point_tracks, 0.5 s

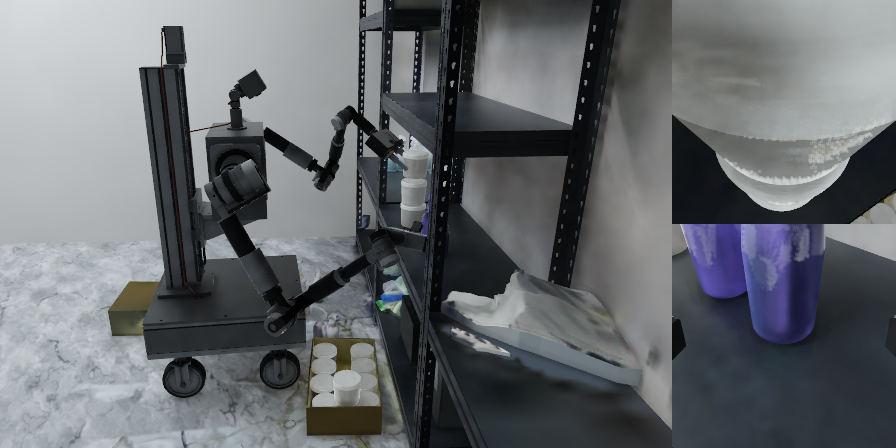R 276 52 1557, 57 6 82, 80 20 -57, 82. L 264 -216 1846, 72 68 -14, -45 30 -84, 81. Camera 1241, 0 -94 -34
0: (408.1, 239.2, 1.459)
1: (411.0, 237.3, 1.586)
2: (440.9, 244.4, 1.528)
10: (384.2, 142.9, 1.863)
11: (403.6, 167.6, 1.804)
12: (412.7, 161.9, 1.889)

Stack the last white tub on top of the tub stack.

0: (408.1, 239.2, 1.459)
1: (411.0, 237.2, 1.586)
2: (440.9, 244.4, 1.529)
10: (383.6, 148.3, 1.870)
11: (404.1, 172.3, 1.821)
12: (410.9, 167.8, 1.886)
